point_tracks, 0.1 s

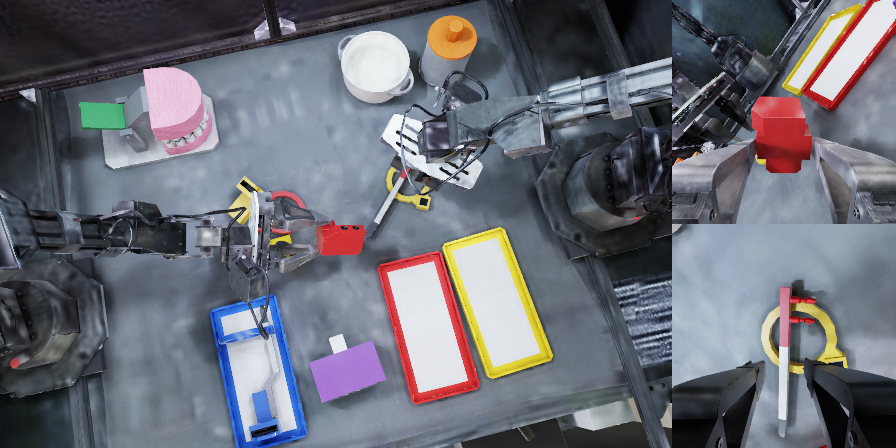R 120 -86 871, -16 13 98, 86 50 7, 27. L -22 17 823, 97 0 24, -14 80 58, 43. Camera 887, -1 -24 -97
0: (435.5, 152.1, 0.753)
1: (398.0, 163.6, 0.869)
2: (422.9, 178.6, 0.872)
10: (242.2, 235.8, 0.794)
11: (319.1, 251.5, 0.841)
12: (324.3, 218.6, 0.805)

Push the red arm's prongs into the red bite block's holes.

0: (435.5, 152.1, 0.753)
1: (398.1, 163.6, 0.869)
2: (422.9, 178.4, 0.873)
10: (242.2, 235.9, 0.794)
11: (320.8, 240.8, 0.829)
12: (322.5, 230.4, 0.817)
